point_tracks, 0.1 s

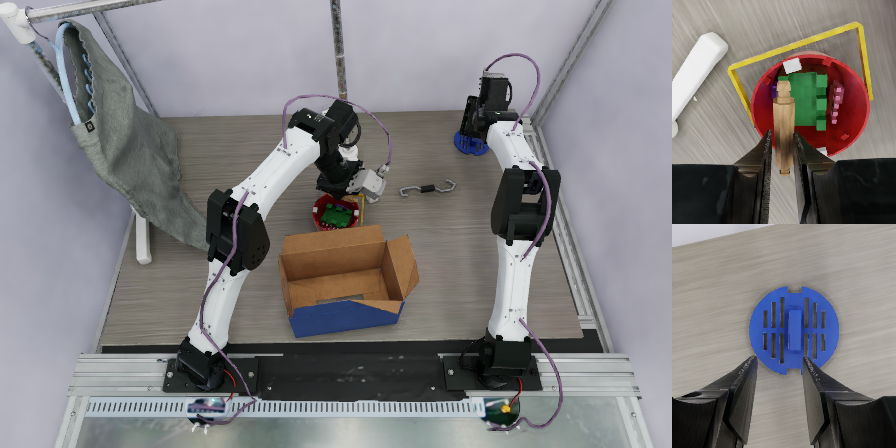R 384 -263 1152, 16 -32 93, 98 18 -11, 37. L 12 -71 990, 41 50 76, -40 85 -35, 14. Camera 950, -2 -51 -86
0: (481.5, 134.3, 1.039)
1: (464.0, 127.7, 1.155)
2: (484.7, 130.8, 1.148)
10: (318.7, 163.7, 0.899)
11: (338.3, 200.4, 0.984)
12: (344.0, 188.6, 0.996)

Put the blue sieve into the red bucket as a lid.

0: (481.4, 136.2, 1.053)
1: (465.7, 129.1, 1.168)
2: (486.3, 132.7, 1.160)
10: (318.1, 167.8, 0.906)
11: (336.1, 203.4, 0.993)
12: (339.3, 196.7, 1.001)
